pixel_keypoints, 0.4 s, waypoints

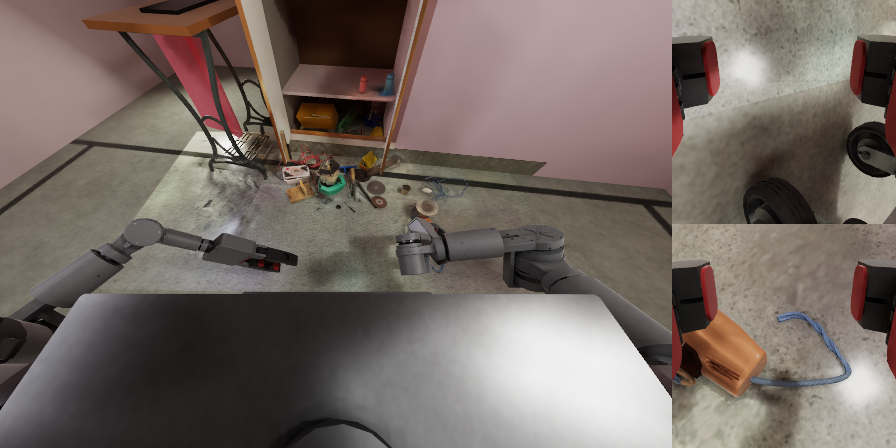R 499 79 850, 68 9 73, 42 77 -48, 106. L -219 173 808, 69 34 64, 73 -32 -61, 106. Base. Camera 931, 0 -54 -84

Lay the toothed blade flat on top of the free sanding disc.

R602525500 L423551500458556500442564500 B514512500
